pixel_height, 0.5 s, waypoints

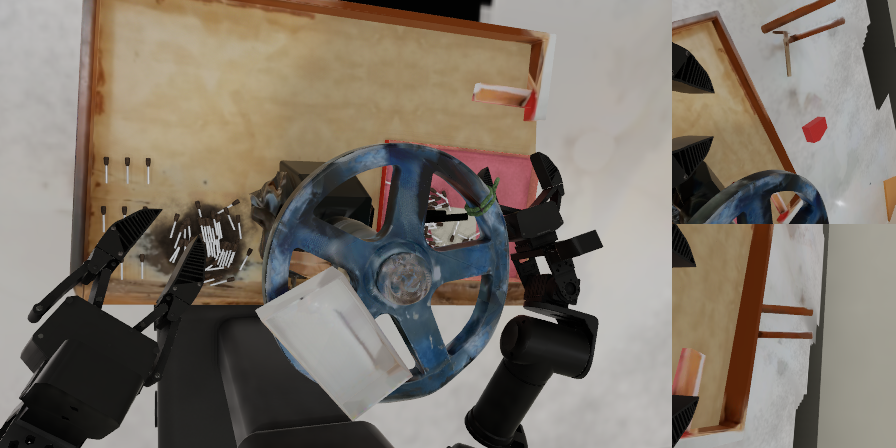R 528 790 -5, -24 27 93, 97 1 24, 94. L -3 496 -75, 49 61 63, 79 -1 -61, 36. Camera 905, 28 95 -13, 96 -29 0

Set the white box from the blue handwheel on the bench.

L224318487482534520501
